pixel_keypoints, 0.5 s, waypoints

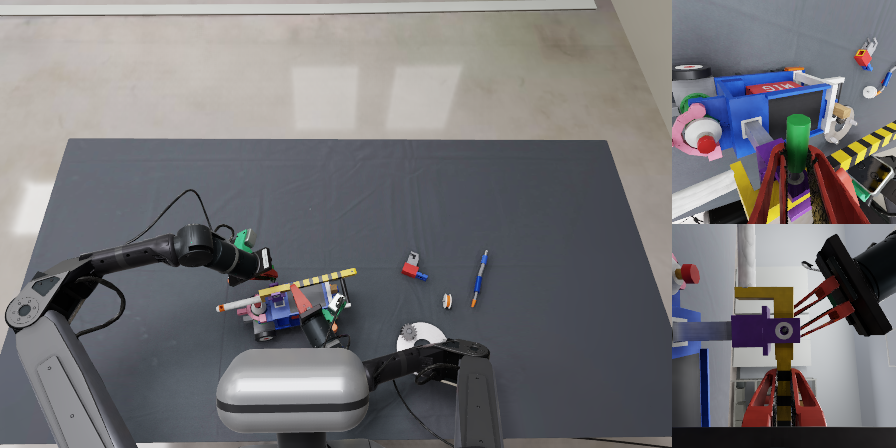R -97 151 1025, -50 -78 36, 3 -44 -90, 12. L -148 120 1029, 50 33 80, 85 -40 -36, 12. Camera 1208, 2 -45 -89

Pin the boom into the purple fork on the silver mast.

R483669500458602495457597505 L400562498439580500433585496
